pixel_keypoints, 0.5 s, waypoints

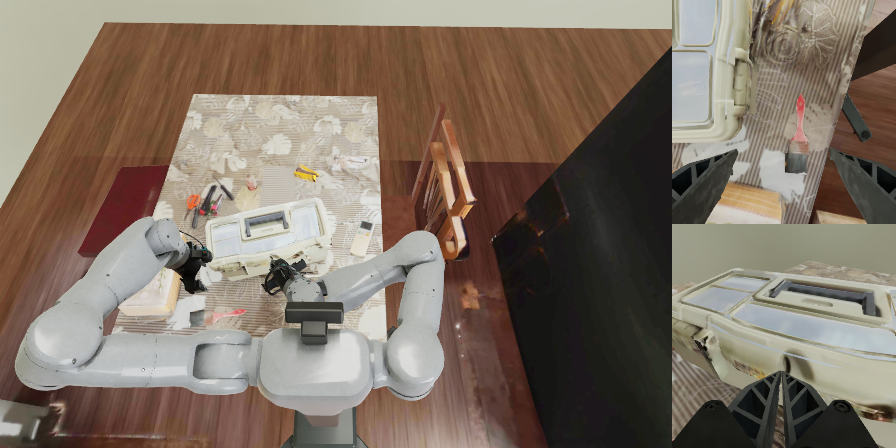R -196 119 1191, -52 -37 77, 81 -50 30, 0. L -382 156 1103, 17 47 87, 25 83 -50, 77. Camera 1253, 0 -52 -86

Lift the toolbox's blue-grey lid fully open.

R454583506435559505440553505 L347557500369606498367556502
